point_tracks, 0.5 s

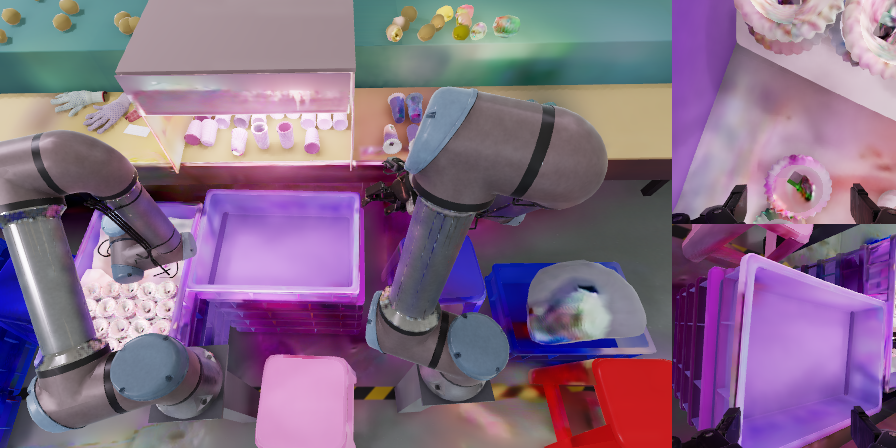R 112 -49 1114, -61 36 70, -79 -28 -54, 87. L -610 120 1302, -4 39 92, -92 34 -19, 81. Camera 937, -2 -51 -86
0: (403.4, 190.6, 1.030)
1: (386.6, 213.0, 1.143)
2: (360.1, 202.1, 1.085)
10: (146.0, 246.7, 1.191)
11: (146.0, 263.6, 1.292)
12: (175.3, 253.2, 1.311)

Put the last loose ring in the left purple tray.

0: (403.4, 190.6, 1.030)
1: (386.7, 213.0, 1.144)
2: (360.1, 202.1, 1.085)
10: (132.6, 226.1, 1.082)
11: (133.7, 246.3, 1.183)
12: (165.9, 235.2, 1.202)
